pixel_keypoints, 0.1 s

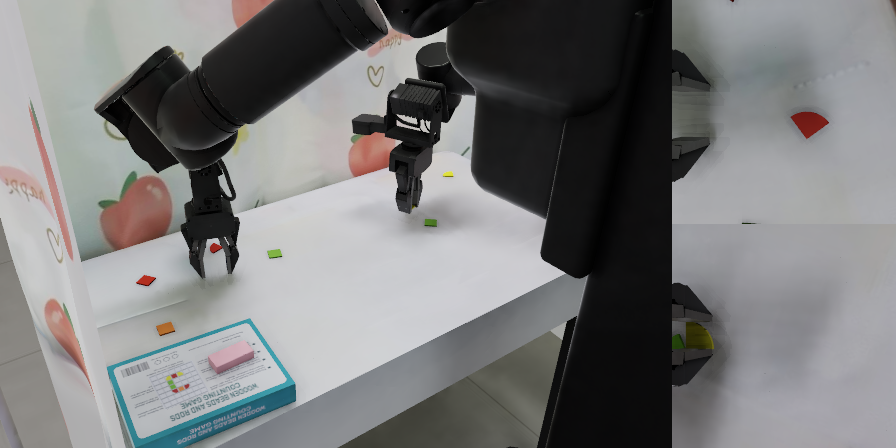R 147 -44 1294, 1 86 51, 55 -43 71, 23. L -212 74 1129, 1 86 52, 97 -14 22, 39. Camera 674, 0 -86 -52

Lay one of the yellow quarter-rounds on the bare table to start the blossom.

R559393487553480489560467488 L373475500396559500366567501
